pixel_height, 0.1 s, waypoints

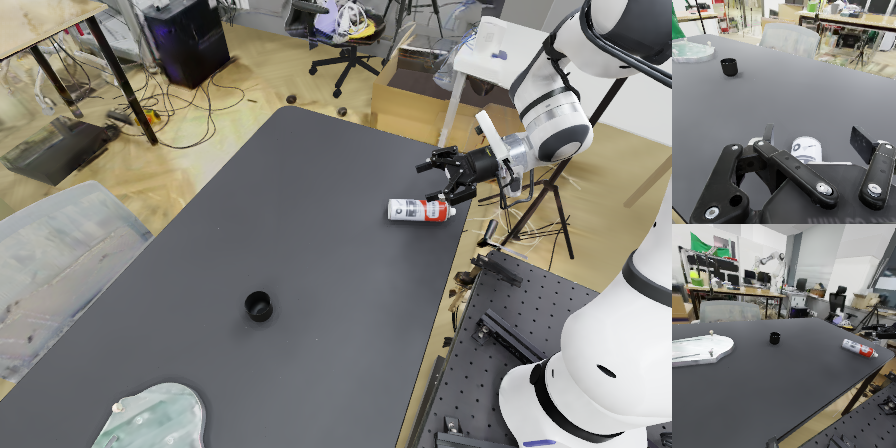R 195 593 574, -94 34 -10, -11 -2 99, 87. Camera 722, 0 79 61, 100 0 0

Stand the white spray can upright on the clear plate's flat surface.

R418183119499503499501
